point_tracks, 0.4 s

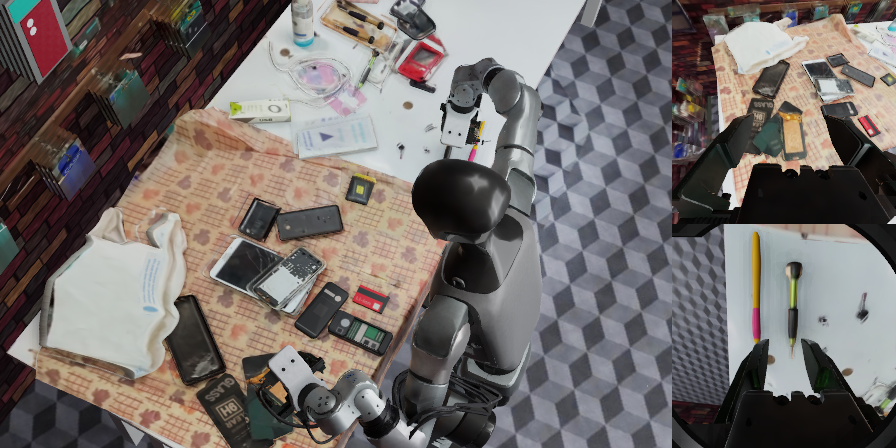R 252 -180 2004, -1 56 83, -95 -25 16, 36. L -95 250 1602, -52 -24 82, 74 -61 29, 82. Camera 1684, 0 -51 -86
0: (463.3, 99.7, 1.905)
1: (469.2, 141.2, 1.999)
2: (443.3, 134.8, 2.008)
10: (315.1, 401.2, 1.504)
11: (301.9, 353.3, 1.617)
12: (256.1, 393.1, 1.587)

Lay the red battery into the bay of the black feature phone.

0: (474.5, 85.7, 1.856)
1: (486.2, 131.3, 1.948)
2: (445.6, 120.9, 1.961)
10: (315.1, 401.2, 1.504)
11: (301.9, 353.3, 1.617)
12: (256.0, 393.1, 1.587)
